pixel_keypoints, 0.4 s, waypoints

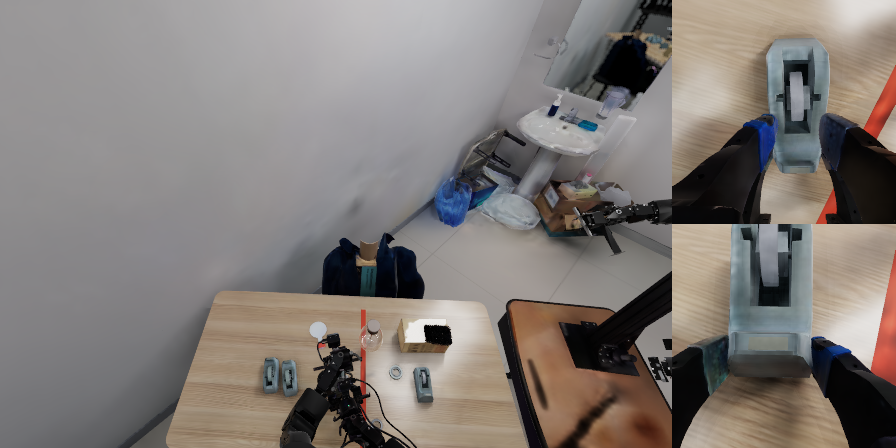R 18 587 1165, -19 -12 97, 97 -19 17, 46. L 4 512 1156, -5 50 86, 97 -17 15, 28. Camera 1278, -1 -69 -73

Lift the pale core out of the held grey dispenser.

R513775500502743503508741497 L504707516507712513496717513
